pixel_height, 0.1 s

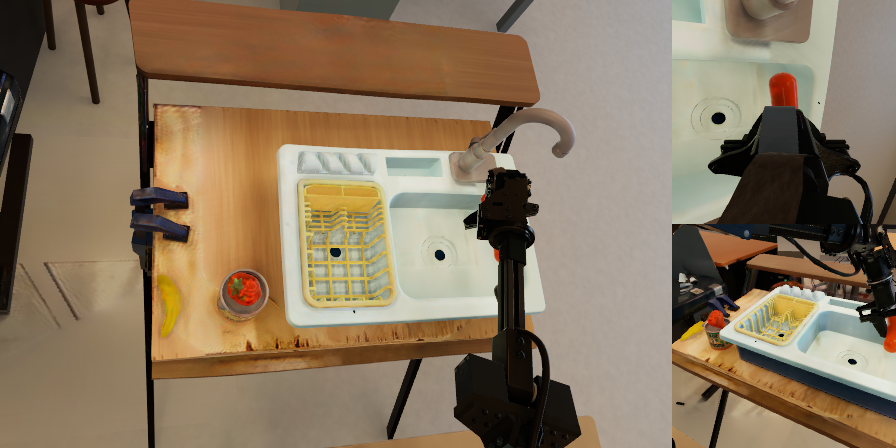R 437 656 274, 46 88 7, 87 -47 14, 22. Camera 738, 26 90 34, 96 -28 0

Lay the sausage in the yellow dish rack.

R498225084500500500478
